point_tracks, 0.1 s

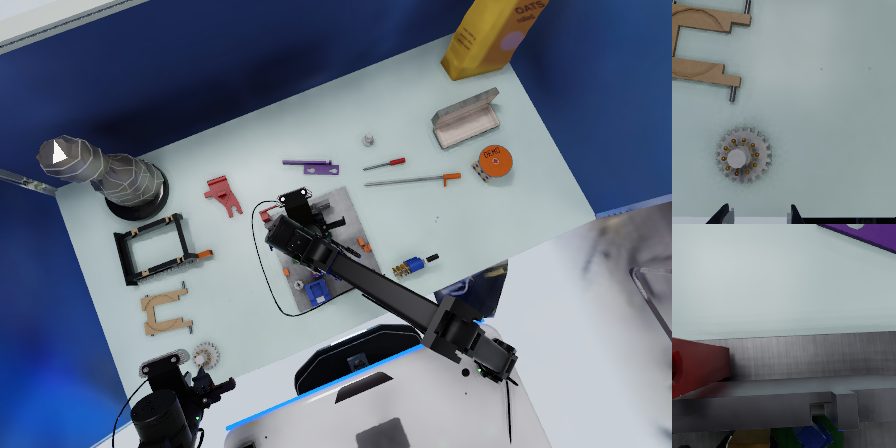R -73 -4 932, -15 -32 94, 95 -30 5, 16. L -263 280 741, -16 -30 94, 93 -35 4, 26. Camera 968, 0 -15 -99
0: (309.2, 240.5, 0.819)
1: (297.4, 224.5, 0.931)
2: (312.0, 220.0, 0.933)
10: (181.1, 424.1, 0.628)
11: (206.2, 369.9, 0.742)
12: (183.0, 378.9, 0.740)

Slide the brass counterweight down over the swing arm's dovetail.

0: (309.4, 240.7, 0.821)
1: (300.7, 223.7, 0.933)
2: (308.8, 221.1, 0.934)
10: (181.1, 424.0, 0.628)
11: (206.2, 369.9, 0.742)
12: (183.0, 378.9, 0.740)
